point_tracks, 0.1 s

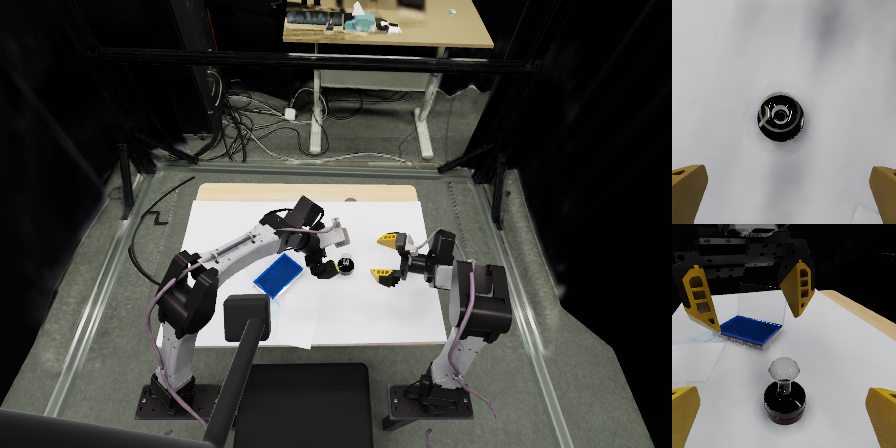R 118 91 993, -97 -16 19, 24 -79 57, 93. L -14 87 997, 56 36 74, 24 79 -56, 93. Camera 989, 3 -56 -83
0: (421.0, 264.1, 0.971)
1: (374.3, 273.8, 0.961)
2: (381.3, 240.0, 1.025)
10: (304.2, 241.3, 0.907)
11: (335.7, 272.2, 0.965)
12: (326.5, 238.5, 1.028)

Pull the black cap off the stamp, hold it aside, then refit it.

0: (421.0, 264.1, 0.971)
1: (374.3, 273.9, 0.961)
2: (381.3, 239.9, 1.025)
10: (301.0, 238.1, 0.894)
11: (334.2, 268.9, 0.951)
12: (325.3, 234.3, 1.013)
